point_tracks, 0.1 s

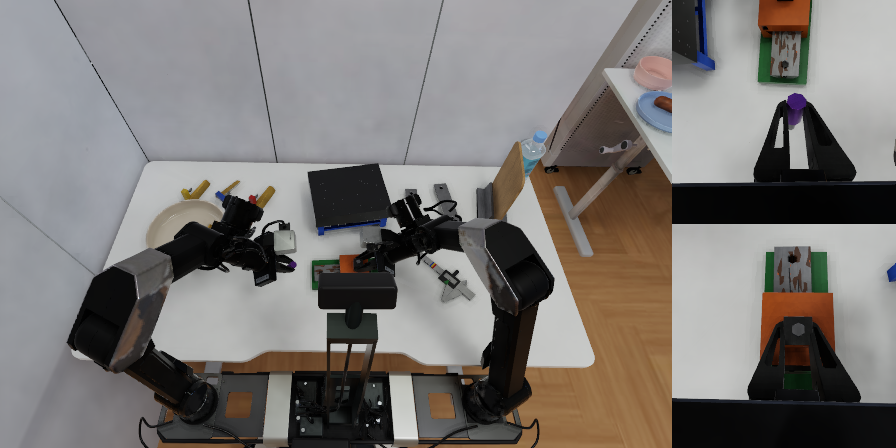R 55 97 889, -77 38 50, -5 -83 55, 22. L -105 93 822, 62 29 73, 13 88 -46, 16. Camera 853, 1 -55 -83
0: (401.8, 246.7, 0.829)
1: (359.6, 272.0, 0.878)
2: (358.1, 256.6, 0.901)
10: (246.1, 253.3, 0.735)
11: (289.7, 273.2, 0.814)
12: (288.6, 258.3, 0.831)

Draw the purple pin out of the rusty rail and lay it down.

0: (401.7, 246.7, 0.829)
1: (359.1, 268.0, 0.884)
2: (358.4, 260.6, 0.895)
10: (241.2, 253.4, 0.725)
11: (279.2, 274.0, 0.815)
12: (279.2, 265.5, 0.824)
